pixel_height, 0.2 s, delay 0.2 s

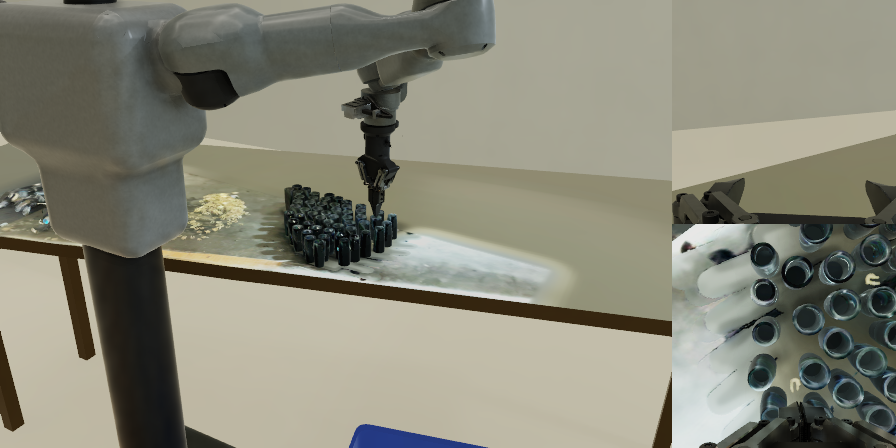R 81 497 1182, 0 100 0, -66 0 75, 4. L -475 343 1516, 65 27 71, 73 1 -68, 89. Camera 569, 0 40 91, 100 0 0

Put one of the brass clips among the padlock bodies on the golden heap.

R375223049500499500499
